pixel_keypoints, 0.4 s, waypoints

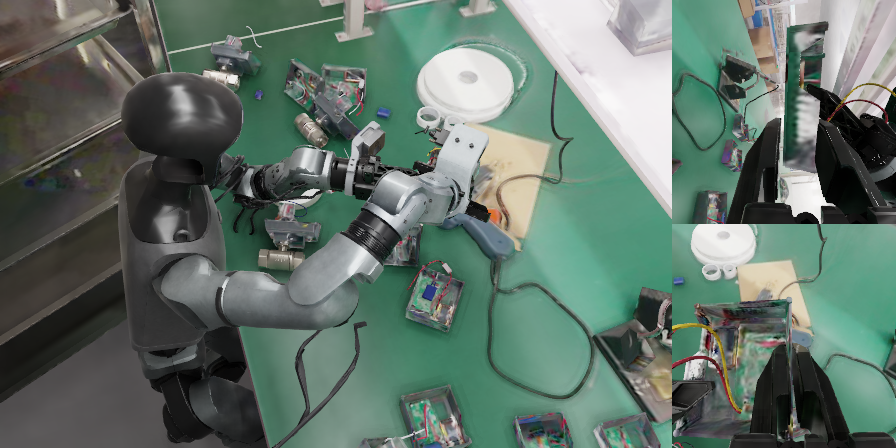R 188 -57 927, 46 -17 87, 83 43 -35, 2. L 123 -58 956, 98 15 -14, -6 -46 -89, 21. Camera 972, 0 -58 -82

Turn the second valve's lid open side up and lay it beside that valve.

R610454503625447506636455508 L503424495581443512579454491
